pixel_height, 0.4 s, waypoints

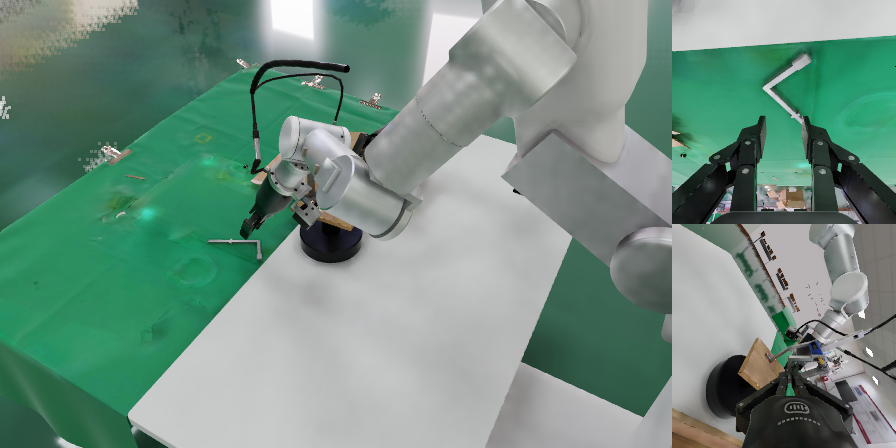R 14 857 1074, -77 26 -59, -44 -87 20, 7. L -196 968 1022, -42 86 29, -56 0 -83, 35. Camera 1033, 0 68 73, 100 0 0

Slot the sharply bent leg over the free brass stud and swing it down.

R338176177504500511493 L251228065
